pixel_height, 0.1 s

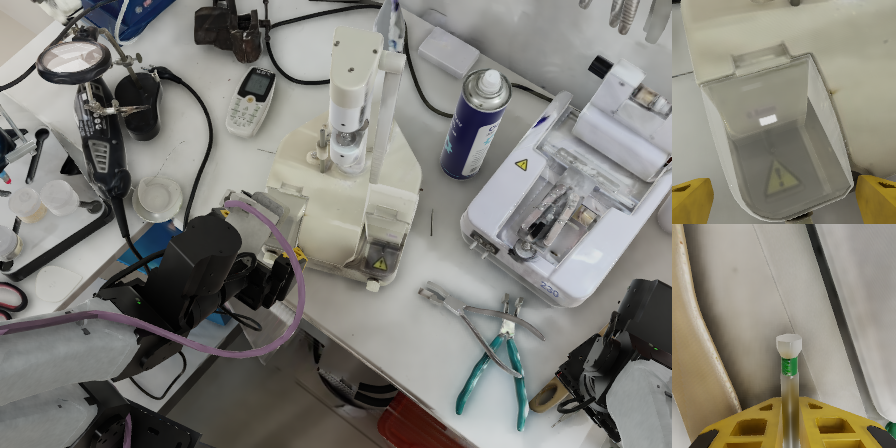R 319 818 113, 24 97 5, 55 -9 -83, 7. L -86 776 298, 45 61 66, 82 0 -57, 73. Camera 831, 0 92 38, 100 0 0

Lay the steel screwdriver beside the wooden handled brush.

R597393013500500500493 L269237058501500499501
